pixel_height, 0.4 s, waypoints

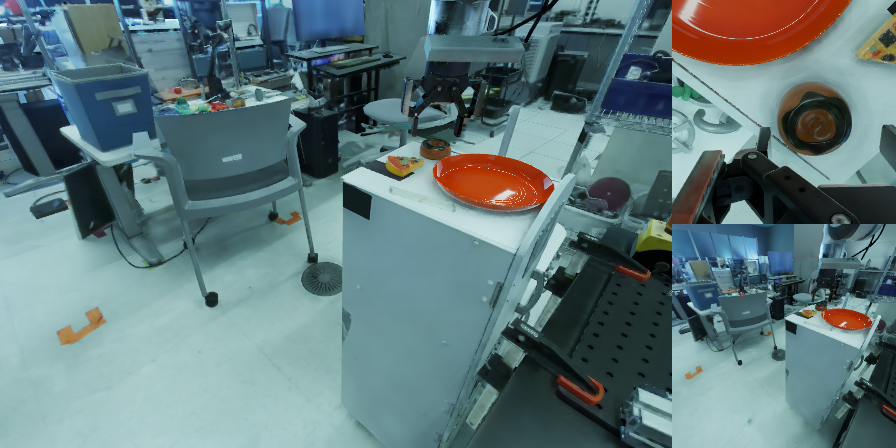R 191 224 621, -1 100 2, -100 -1 1, 80. Camera 264, 0 57 82, 100 1 0

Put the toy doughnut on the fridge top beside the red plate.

R444102104498501499499
